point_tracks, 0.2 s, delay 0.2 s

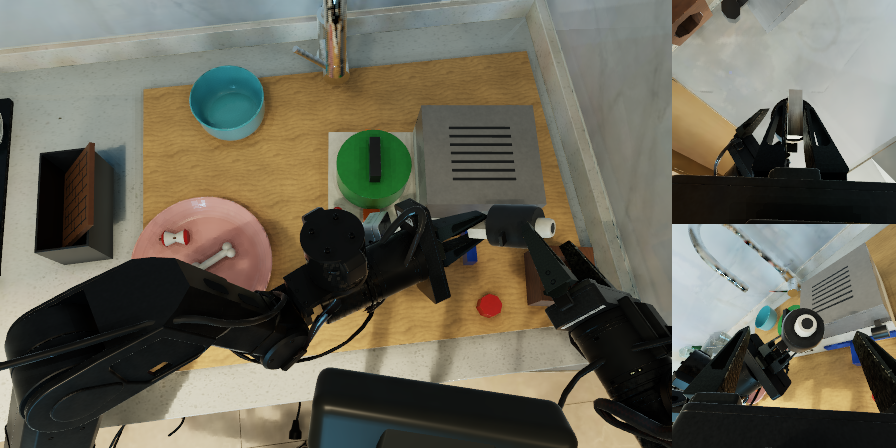R 209 24 472, -31 -79 53, 71 18 68, 92. L 157 3 526, 91 -39 17, -30 -87 -38, 12. Camera 702, 0 -30 -95
0: (626.4, 364.1, 0.408)
1: (524.5, 238.8, 0.434)
2: (571.2, 256.0, 0.510)
10: (382.4, 271.1, 0.505)
11: (477.8, 213.8, 0.519)
12: (483.2, 239.3, 0.532)

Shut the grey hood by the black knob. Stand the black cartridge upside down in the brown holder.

0: (615.9, 347.2, 0.415)
1: (517.4, 223.7, 0.439)
2: (564.3, 243.5, 0.517)
10: (390.6, 271.7, 0.503)
11: (487.5, 219.8, 0.520)
12: (490.6, 236.0, 0.527)
